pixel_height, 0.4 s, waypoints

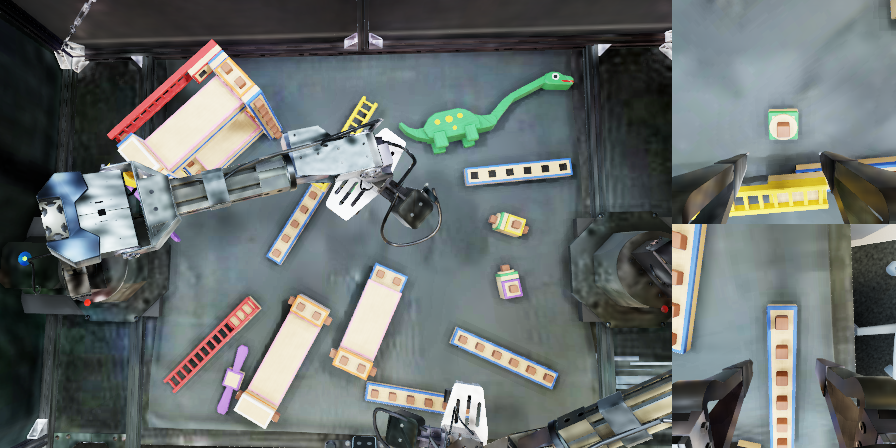R 149 793 -240, 0 100 0, -15 0 -99, 52. L 2 779 151, -1 100 0, -61 -1 -79, 52. Camera 862, -6 99 10, 100 6 0

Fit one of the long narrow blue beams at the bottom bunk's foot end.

R446406014500500500501 L362184083500500500501
